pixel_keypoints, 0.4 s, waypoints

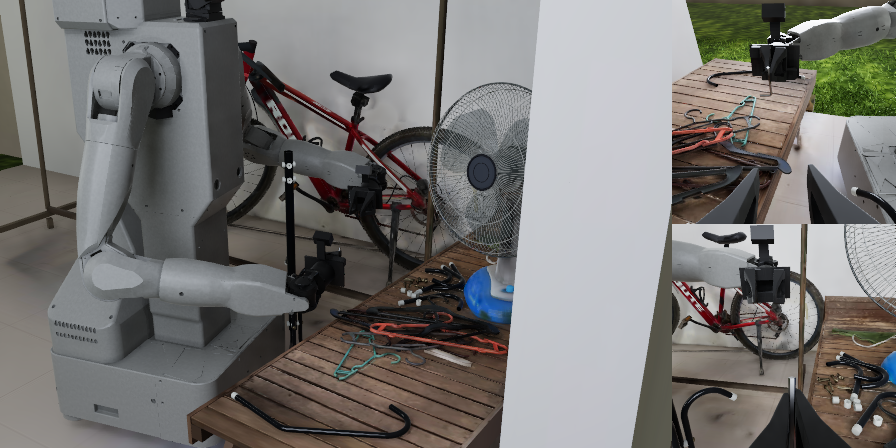R 5 79 1848, 38 -41 83, 92 15 -35, 4. L 57 -34 2050, -31 49 -81, -95 -11 30, 29. Camera 904, 0 -94 -34

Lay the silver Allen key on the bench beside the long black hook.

R470604448487598457493601458 L529435540511465542530467544
